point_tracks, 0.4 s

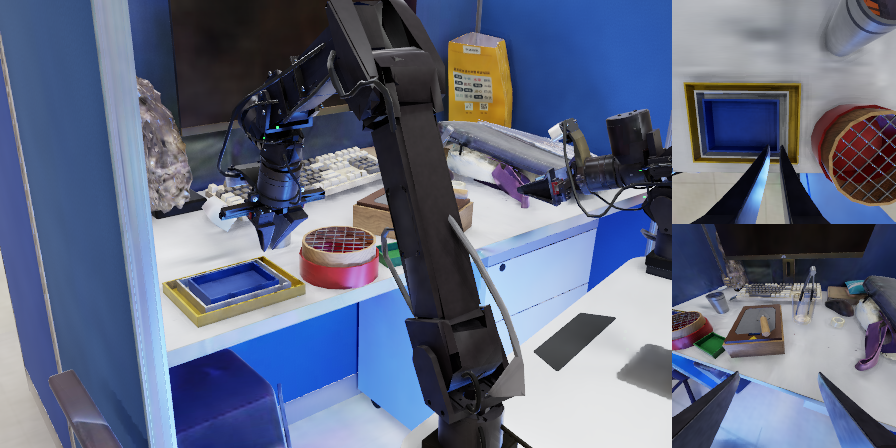R 350 -69 1138, -77 11 63, 60 -25 76, 88. L -102 31 970, -19 80 58, 82 -20 54, 13. Camera 450, 0 -93 -36
0: (603.0, 174.4, 1.062)
1: (521.8, 191.3, 1.097)
2: (543.9, 178.8, 1.180)
10: (279.8, 177.9, 0.901)
11: (278.1, 242.1, 0.979)
12: (258.8, 246.8, 0.961)

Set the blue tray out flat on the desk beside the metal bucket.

10: (279.4, 186.1, 0.908)
11: (279.1, 249.7, 0.985)
12: (260.1, 254.6, 0.968)
